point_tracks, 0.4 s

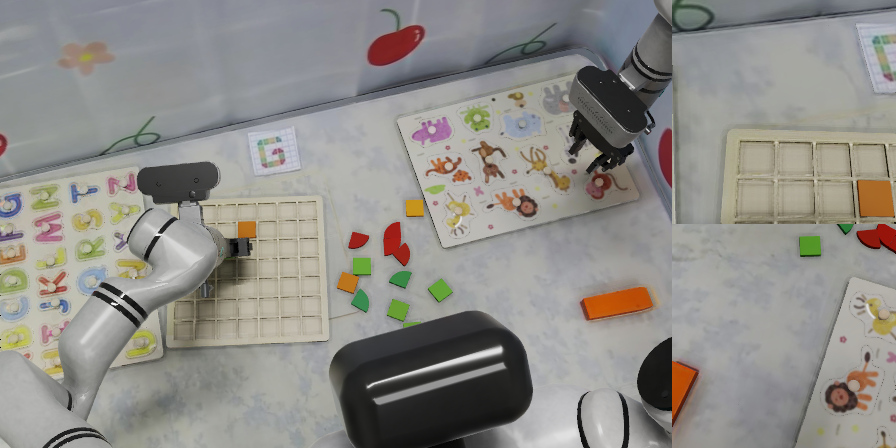R 339 -94 1203, -14 46 87, -60 -74 30, 30. L -157 37 1254, 6 5 100, 99 -9 -6, 24. Camera 1212, 0 -37 -93
0: (625.0, 102.3, 1.098)
1: (600.1, 167.7, 1.196)
2: (574.7, 140.9, 1.211)
10: (206.8, 248.4, 1.135)
11: (239.8, 248.6, 1.253)
12: (209.2, 251.3, 1.256)

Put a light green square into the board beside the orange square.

0: (625.1, 102.3, 1.098)
1: (600.2, 167.6, 1.196)
2: (574.8, 140.9, 1.211)
10: (209.2, 238.3, 1.143)
11: (240.4, 239.5, 1.262)
12: (212.8, 241.8, 1.264)
